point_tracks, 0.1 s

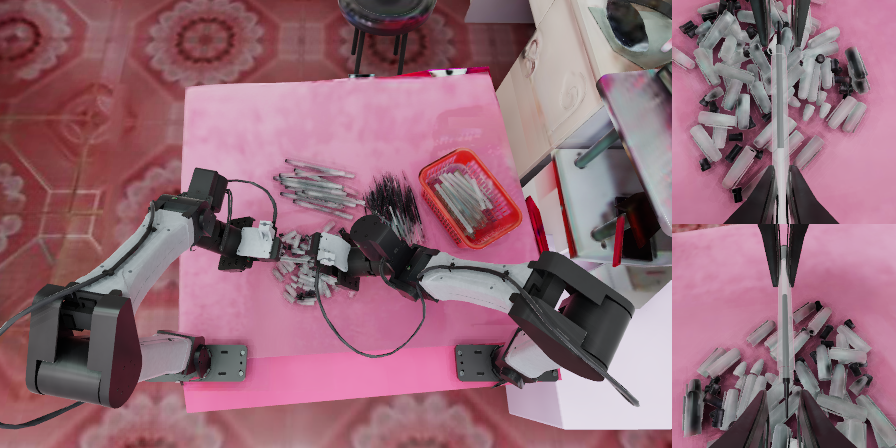R -40 82 815, -81 10 57, 12 -94 33, 19. L -140 66 814, 59 34 74, -12 94 -33, 8. Camera 862, 1 -33 -94
0: (367.0, 261.5, 0.746)
1: (315.3, 273.3, 0.809)
2: (317.8, 254.9, 0.821)
10: (220.2, 237.8, 0.726)
11: (266.1, 262.9, 0.809)
12: (268.6, 249.5, 0.819)

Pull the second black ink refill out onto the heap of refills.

0: (365.4, 261.1, 0.745)
1: (314.2, 271.1, 0.810)
2: (316.6, 255.4, 0.821)
10: (220.2, 237.8, 0.726)
11: (266.5, 261.0, 0.811)
12: (268.2, 251.5, 0.817)
